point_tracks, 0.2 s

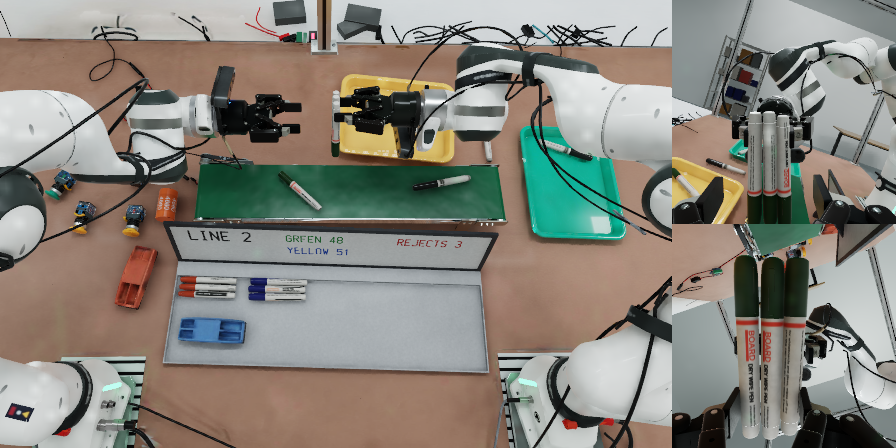R 5 -247 945, -100 0 -1, 1 77 -63, 51. L -80 -231 955, 100 0 3, 2 76 -65, 76. Camera 1092, 3 -34 -94
0: (394.0, 109.5, 0.947)
1: (338.2, 99.7, 0.968)
2: (338.7, 119.7, 0.923)
10: (244.0, 117.6, 0.952)
11: (298.7, 131.8, 0.924)
12: (300.2, 105.1, 0.986)

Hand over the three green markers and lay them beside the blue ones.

0: (393.6, 108.6, 0.936)
1: (337.3, 103.6, 0.942)
2: (337.6, 112.4, 0.922)
10: (244.0, 117.6, 0.952)
11: (298.6, 131.8, 0.924)
12: (300.2, 105.1, 0.986)
